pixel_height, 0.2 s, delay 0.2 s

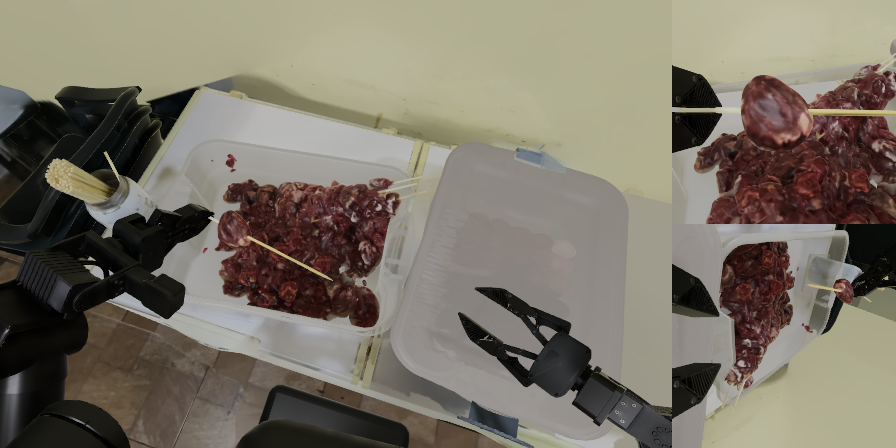R 222 576 130, -64 37 68, 53 -43 73, 43. L -244 592 301, 42 59 68, -30 80 -51, 3. Camera 862, 0 90 43, 100 0 0

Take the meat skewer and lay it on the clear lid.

R459248298526501471499 L266183282512503493497
